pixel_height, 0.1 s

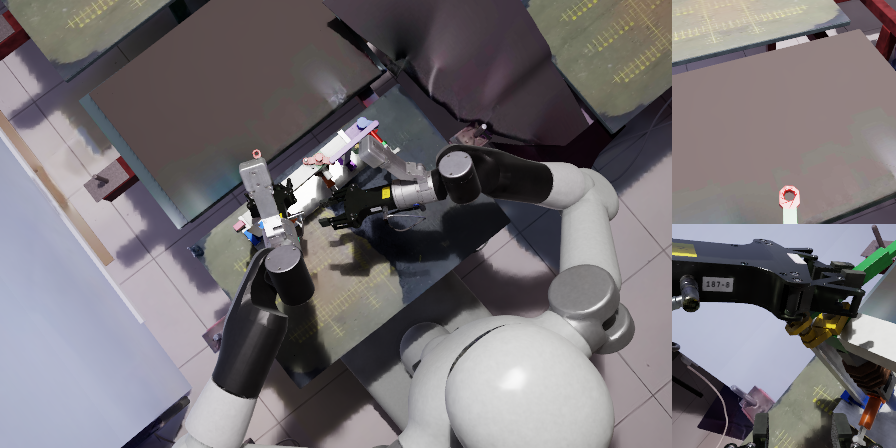R -13 1066 110, -92 35 -19, 3 53 85, 39. L -129 1060 158, -23 70 67, 94 -1 33, 10. Camera 1302, 0 100 8, 100 0 0

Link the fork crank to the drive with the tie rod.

R329212236500500500499 L271186242501516500490
